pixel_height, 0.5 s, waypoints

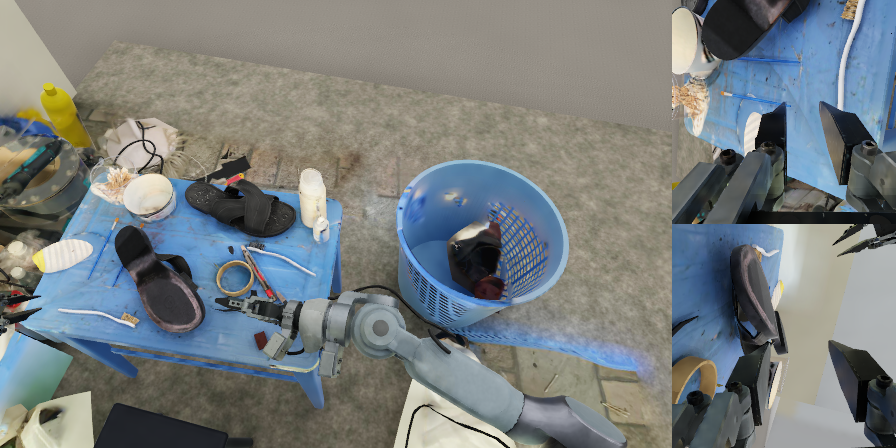R -209 761 276, -96 15 23, -20 -96 -18, 40. L -546 730 264, 36 76 55, -2 59 -81, 22. Camera 866, 0 86 51, 100 0 0

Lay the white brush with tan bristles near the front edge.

R233300140501501500499 L035304136498500501501
